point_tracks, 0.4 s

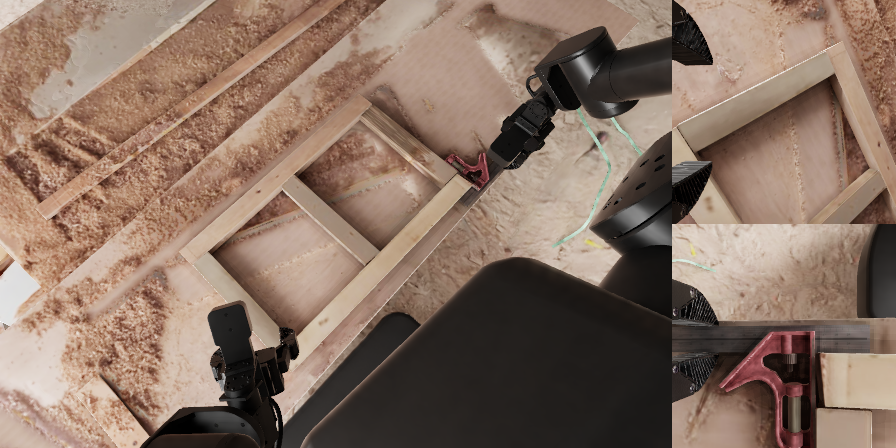R 378 -147 1033, -1 33 94, -73 -65 22, 23. L -138 204 796, -13 -14 98, 96 -26 9, 85. Camera 940, 0 -33 -94
0: (524.9, 131.4, 0.920)
1: (511.5, 165.0, 1.028)
2: (496.0, 153.1, 1.038)
10: (253.5, 372.9, 0.678)
11: (286.1, 332.9, 0.800)
12: (227.1, 350.2, 0.791)

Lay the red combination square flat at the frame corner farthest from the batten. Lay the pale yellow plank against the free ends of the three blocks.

0: (525.0, 131.3, 0.920)
1: (514.0, 167.0, 1.026)
2: (493.9, 151.7, 1.039)
10: (253.5, 372.9, 0.678)
11: (286.2, 332.8, 0.800)
12: (227.0, 350.2, 0.791)
